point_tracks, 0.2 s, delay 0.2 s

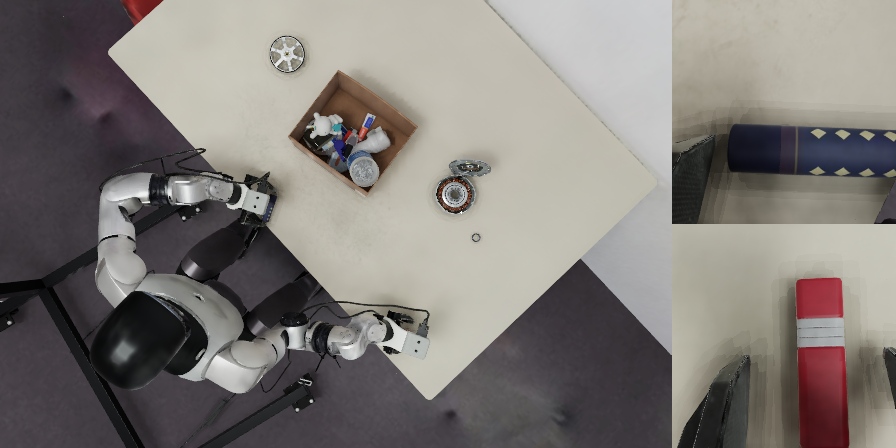R 169 263 1154, 64 25 73, -32 95 -4, 61. L -165 -41 1174, 60 25 76, -32 95 -6, 80. Camera 1186, 0 -5 -100
0: (378.3, 330.4, 1.066)
1: (412.7, 318.6, 1.156)
2: (402.0, 351.1, 1.152)
10: (229.5, 192.2, 1.083)
11: (260.8, 226.8, 1.171)
12: (274.5, 187.6, 1.176)

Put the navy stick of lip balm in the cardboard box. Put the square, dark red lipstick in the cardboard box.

0: (378.3, 330.4, 1.075)
1: (412.2, 318.3, 1.165)
2: (402.1, 350.7, 1.161)
10: (230.1, 192.6, 1.085)
11: (261.4, 227.1, 1.173)
12: (274.9, 188.1, 1.179)
